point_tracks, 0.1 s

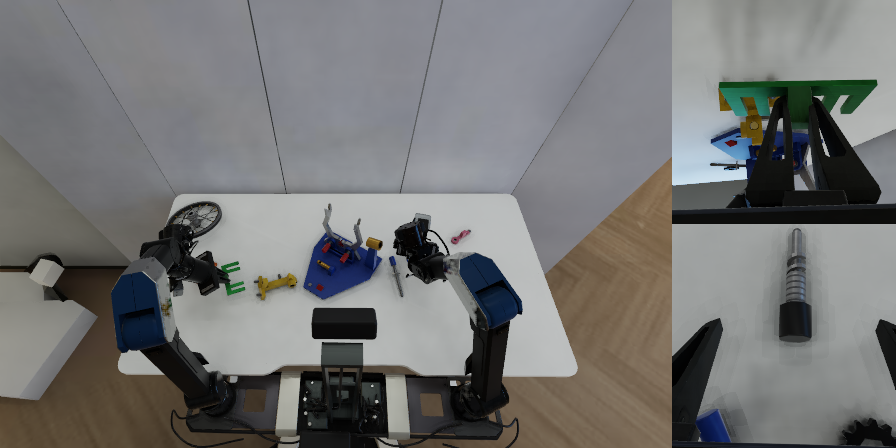R 239 53 1052, 17 -24 96, 98 16 -13, 96. L -307 149 966, 40 31 86, -35 -82 45, 13. Camera 951, -1 -57 -82
0: (417.3, 254.5, 0.938)
1: (395.8, 238.4, 1.060)
2: (434.6, 244.9, 1.045)
10: (192.7, 269.3, 0.862)
11: (224.1, 272.3, 0.974)
12: (226.6, 283.0, 0.959)

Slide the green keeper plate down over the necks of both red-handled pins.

0: (417.4, 254.6, 0.937)
1: (395.8, 238.4, 1.060)
2: (434.8, 244.9, 1.045)
10: (201.6, 265.5, 0.847)
11: (231.8, 269.0, 0.958)
12: (232.7, 276.0, 0.951)
